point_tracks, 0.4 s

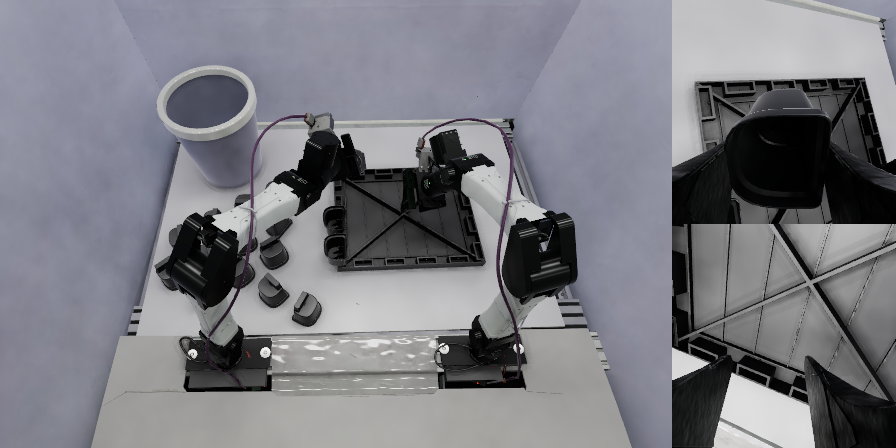R 202 -45 982, -38 15 91, 92 -5 39, 56. L 29 -161 948, 36 -53 77, 88 -9 -47, 60. Camera 960, -1 -49 -87
0: (440.4, 197.6, 0.872)
1: (399.6, 207.6, 0.967)
2: (423.5, 206.6, 0.997)
10: (330.0, 182.1, 0.856)
11: (361.5, 158.6, 0.928)
12: (333.7, 164.0, 0.967)

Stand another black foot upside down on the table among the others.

0: (458.1, 154.0, 0.797)
1: (398.7, 157.5, 0.851)
2: (423.8, 183.8, 0.907)
10: (340.6, 191.0, 0.848)
11: (371.0, 152.3, 0.874)
12: (359.4, 153.3, 0.903)
